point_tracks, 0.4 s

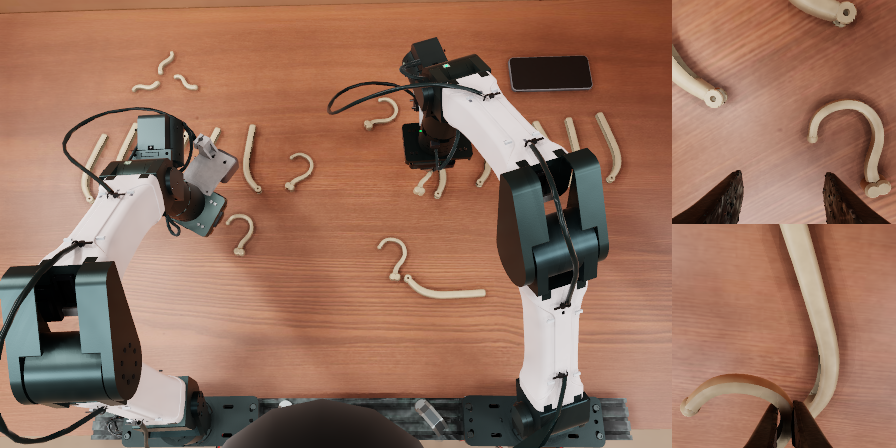R 159 -99 953, 4 33 94, 100 -7 -2, 8. L -210 -21 930, 13 12 98, 87 47 -17, 39. Camera 930, -3 -31 -95
0: (439.8, 129.9, 0.840)
1: (422.1, 165.4, 0.954)
2: (439.1, 164.2, 0.953)
10: (177.8, 199.2, 0.812)
11: (222.4, 219.4, 0.925)
12: (192.5, 202.6, 0.935)

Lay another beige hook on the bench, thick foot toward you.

0: (467.1, 137.6, 0.816)
1: (446.9, 170.3, 0.931)
2: (459.1, 169.3, 0.931)
10: (139.1, 175.1, 0.819)
11: (185.9, 198.7, 0.933)
12: (155.7, 182.5, 0.942)
